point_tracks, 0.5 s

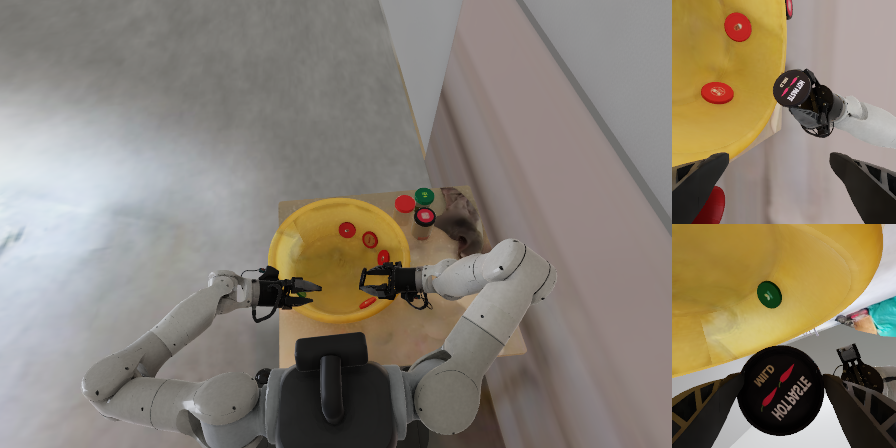R 94 166 1189, -91 7 41, -30 58 -76, 66. L -68 206 1122, 94 7 33, 31 -55 -77, 81. Camera 1301, -3 -55 -84
0: (405.4, 278.0, 1.140)
1: (369.9, 269.1, 1.222)
2: (363.3, 288.4, 1.156)
10: (270.8, 295.1, 1.083)
11: (317.2, 288.2, 1.083)
12: (307.9, 302.7, 1.161)

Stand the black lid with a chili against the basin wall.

0: (411.3, 286.5, 1.112)
1: (376.9, 267.1, 1.186)
2: (367.5, 279.6, 1.126)
10: (270.8, 295.2, 1.082)
11: (317.3, 288.2, 1.082)
12: (307.8, 302.8, 1.161)
